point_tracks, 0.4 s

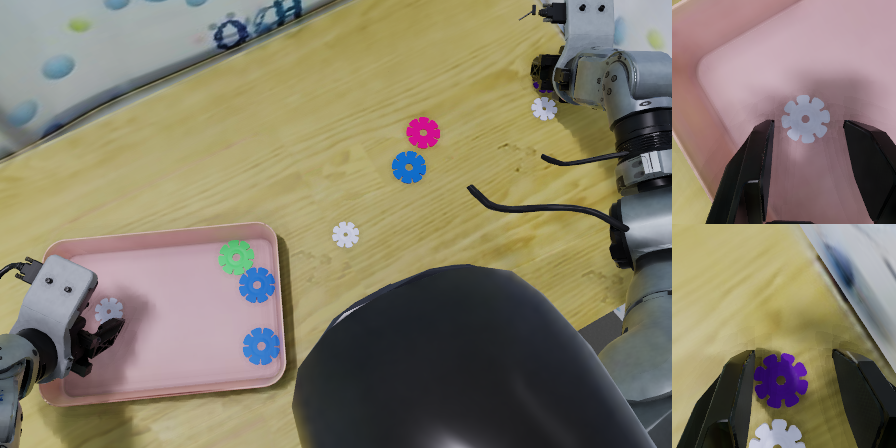R 274 -193 779, 4 -31 95, 100 7 -2, 41. L -260 102 688, 22 -19 96, 91 40 -13, 41. Camera 713, 0 -28 -96
0: (588.6, 78.2, 0.665)
1: (530.8, 67.9, 0.780)
2: (579.9, 71.3, 0.779)
10: (24.1, 359.2, 0.573)
11: (124.1, 327.9, 0.684)
12: (76.8, 304.6, 0.692)

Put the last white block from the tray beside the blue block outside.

0: (589.9, 76.6, 0.662)
1: (531.5, 66.5, 0.776)
2: (581.0, 69.9, 0.775)
10: (23.1, 359.6, 0.572)
11: (123.3, 328.2, 0.683)
12: (75.5, 304.7, 0.691)
